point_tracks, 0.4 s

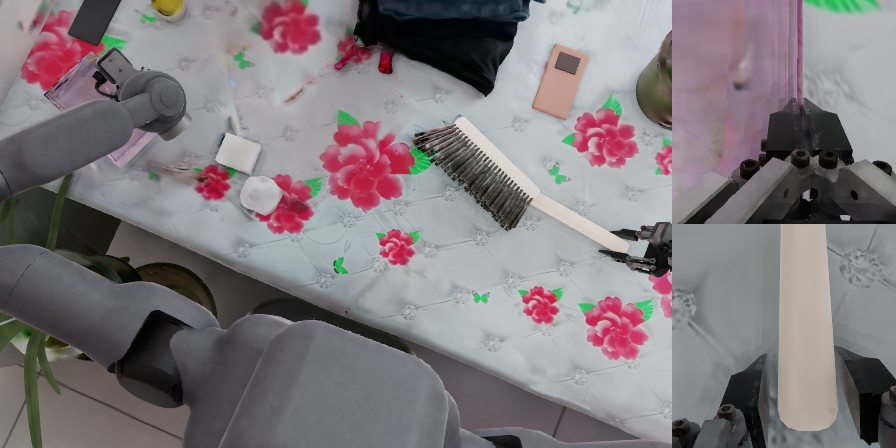R 537 38 1093, -58 -13 81, 43 -89 16, 38. L -417 -275 1103, -47 -30 83, 69 -71 13, 3. Camera 1093, 0 -17 -98
0: (672.8, 253.9, 0.996)
1: (602.8, 256.4, 1.089)
2: (613.2, 230.0, 1.098)
10: (136.7, 91.6, 1.003)
11: (130.9, 81.9, 1.105)
12: (122.3, 89.8, 1.102)

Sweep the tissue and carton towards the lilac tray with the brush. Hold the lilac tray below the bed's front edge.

0: (672.6, 254.3, 0.997)
1: (606.0, 247.9, 1.092)
2: (609.6, 238.9, 1.095)
10: (132.5, 86.2, 0.980)
11: (126.5, 77.1, 1.081)
12: (119.0, 84.1, 1.079)
